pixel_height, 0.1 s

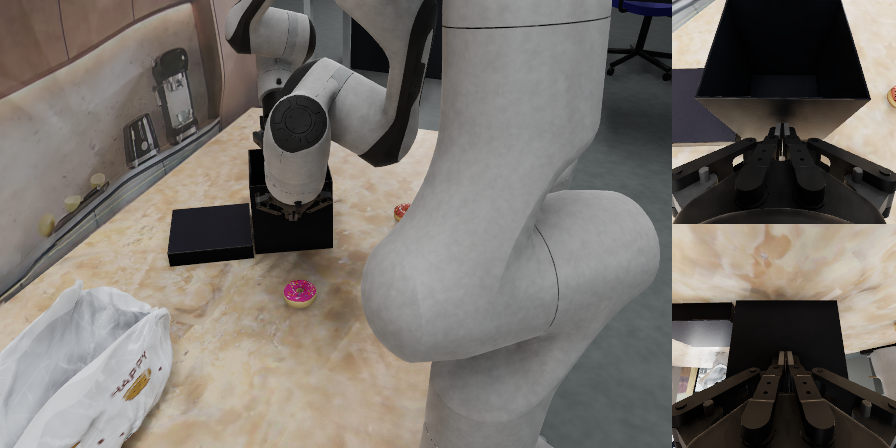R -102 535 1035, 12 55 -83, 99 0 14, 1. L -75 531 848, -9 78 62, 99 0 14, 1. Camera 631, 0 55 84, 100 0 0

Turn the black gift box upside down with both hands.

R286163103499499500499 L294205109501501500499
